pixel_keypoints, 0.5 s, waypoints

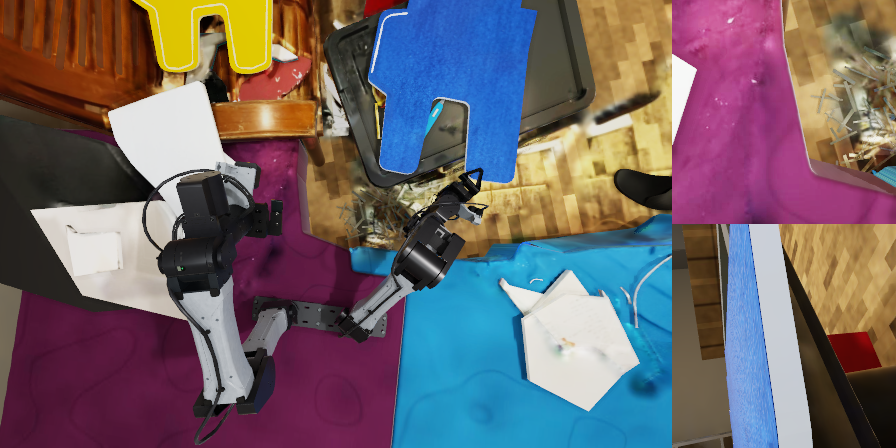R 396 -132 954, 71 -65 26, -13 24 96, 98. L -164 -41 657, 12 -37 92, 99 11 -9, 98. Camera 951, -5 -6 -100

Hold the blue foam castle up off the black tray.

R609472500646423495625444497
